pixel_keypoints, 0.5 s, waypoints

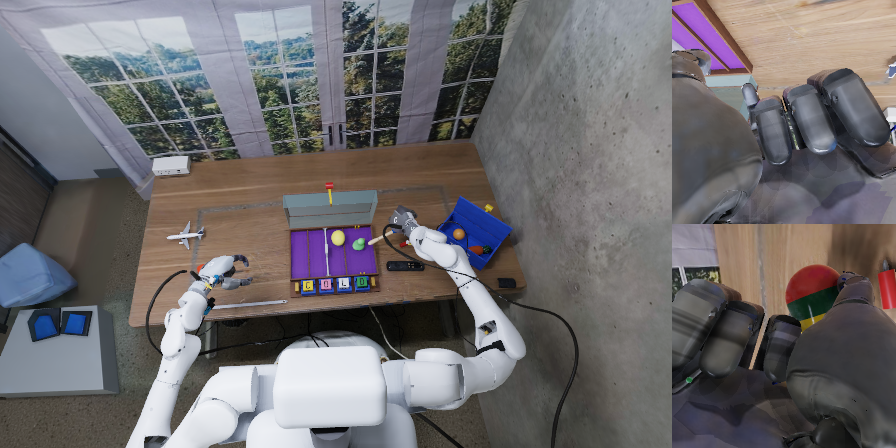R 268 2 1443, 50 -3 86, 63 70 -34, 54, tips -50 -136 243, -48 -201 243, -15 -141 140, 8 -146 132, 23 -149 128. L -293 160 1253, 40 33 86, -35 -81 47, 40, tips -65 136 233, -64 184 233, -27 144 136, -6 144 133, 13 147 129. Camera 1353, 0 -51 -86

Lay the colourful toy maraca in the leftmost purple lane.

R529525469528510472535513488i500500500 L388560500410559502414587498t500501500i500500500
